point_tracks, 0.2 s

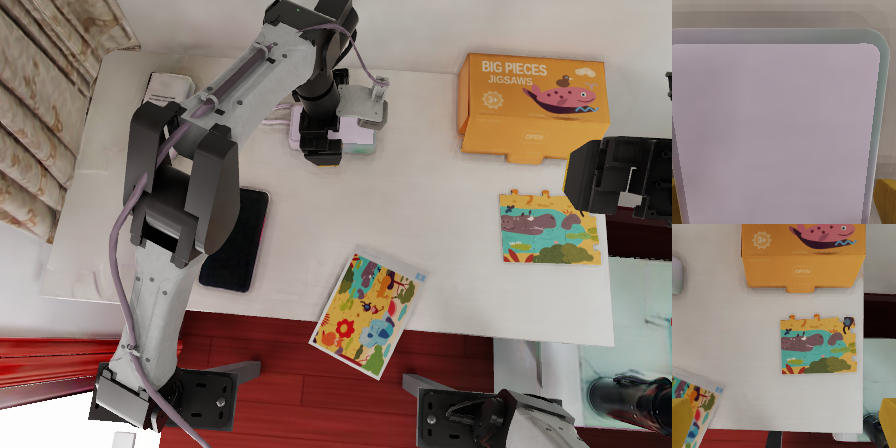R 285 -47 414, 2 -22 97, 100 6 -1, 94. L -4 -161 749, 20 30 93, -7 95 -29, 93. Camera 698, 0 -26 -97
0: (752.2, 194.4, 0.297)
1: (576.9, 171.2, 0.415)
2: (697.8, 178.1, 0.414)
10: (316.6, 88.9, 0.637)
11: (331.1, 160.2, 0.733)
12: (336.1, 101.1, 0.765)

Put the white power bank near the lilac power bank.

0: (752.4, 194.2, 0.297)
1: (577.0, 170.9, 0.414)
2: (698.0, 177.9, 0.414)
10: (319.6, 82.5, 0.624)
11: (334.8, 156.1, 0.719)
12: (340.7, 95.6, 0.751)
